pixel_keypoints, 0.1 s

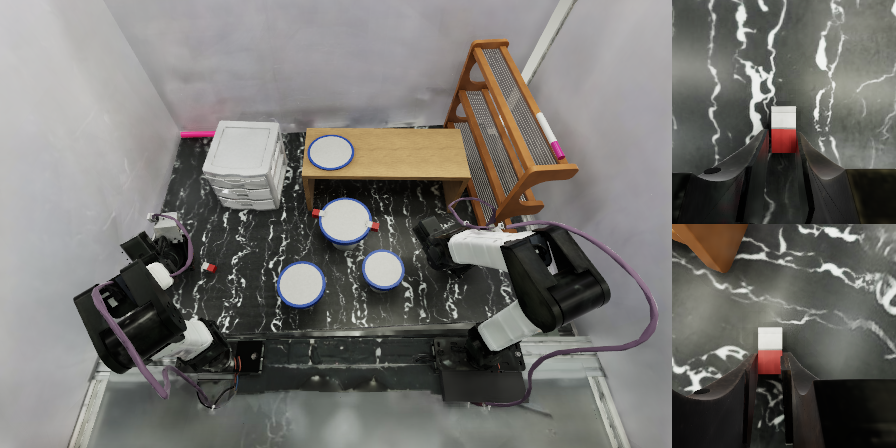R 356 99 889, 75 0 67, 41 78 -46, 18. L -414 92 911, -9 -28 95, 99 -13 6, 18. Camera 846, -2 -51 -86

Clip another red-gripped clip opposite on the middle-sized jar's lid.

R608558480630549477635559485 L332574466357548472349549474
